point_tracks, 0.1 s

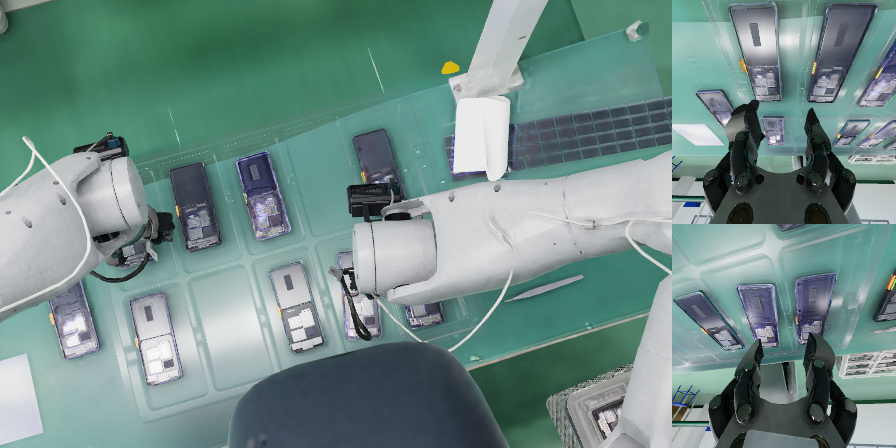R 72 83 1142, 0 19 98, 100 -9 2, 58. L -262 21 1146, -1 19 98, 96 -26 6, 58. Camera 1202, 0 -18 -98
0: (394.4, 272.9, 1.024)
1: (359.8, 287.4, 1.141)
2: (416.9, 282.3, 1.142)
10: (123.8, 222.8, 1.028)
11: (172.6, 231.8, 1.148)
12: (116.7, 246.7, 1.144)

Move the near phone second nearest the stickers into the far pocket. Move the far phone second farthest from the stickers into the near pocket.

0: (366.1, 283.4, 1.037)
1: (334.7, 295.7, 1.154)
2: (391.2, 291.0, 1.155)
10: (161.0, 186.8, 1.048)
11: (205.7, 199.6, 1.167)
12: (151.1, 213.4, 1.164)
